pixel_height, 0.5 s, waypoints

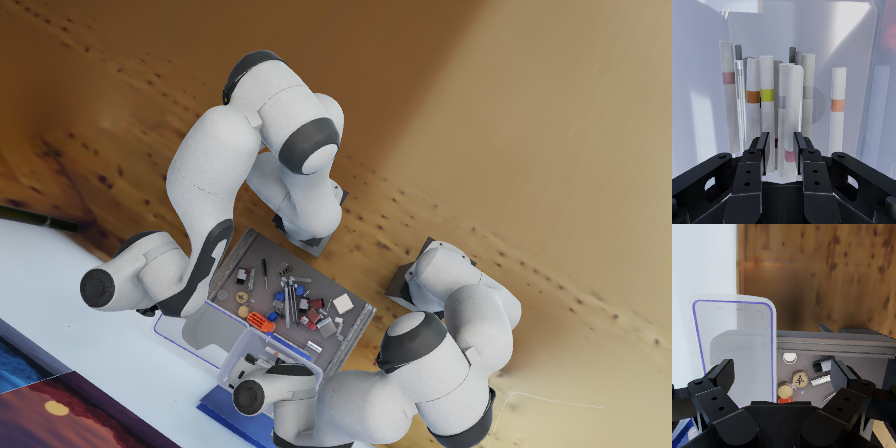R -420 1034 -3, 0 100 0, 50 0 87, 85. L -180 1199 -260, 1 99 -10, 49 8 87, 23. Camera 1259, 0 99 16, 100 0 0

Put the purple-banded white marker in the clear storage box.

R173288225500500500501 L273380123497505501500
